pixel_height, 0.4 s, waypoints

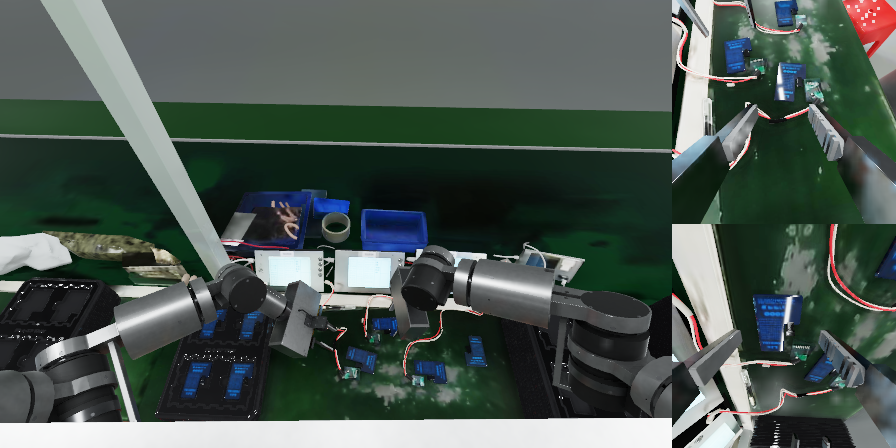R 144 799 319, -14 99 -1, 6 0 -100, 67. L -20 768 265, 63 77 -12, -19 0 -98, 43. Base. Camera 848, -1 78 63, 100 1 0

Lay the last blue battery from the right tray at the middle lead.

R395319070500500500499 L330338081500500500499 B500500500
